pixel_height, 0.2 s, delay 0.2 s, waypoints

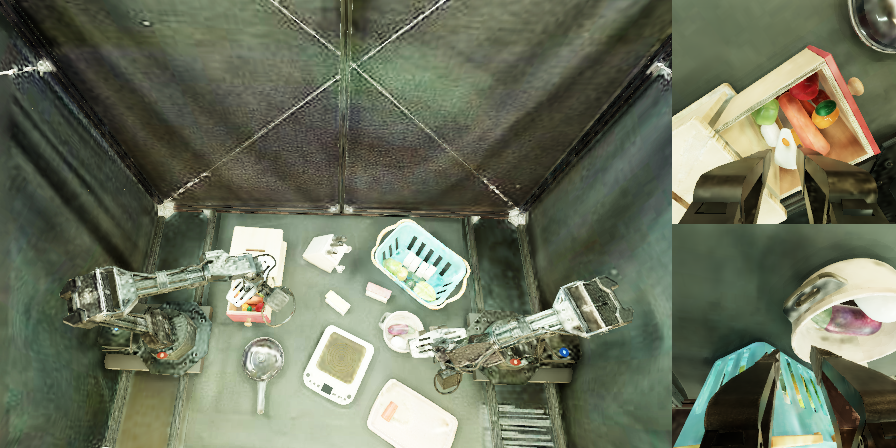R 259 1177 227, -9 91 40, -97 0 -23, 24. L -233 1136 344, -13 99 5, -58 -4 -81, 20. Camera 1259, 0 90 43, 100 0 0

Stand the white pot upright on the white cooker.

R427333082500500500501 L251288118499499502499
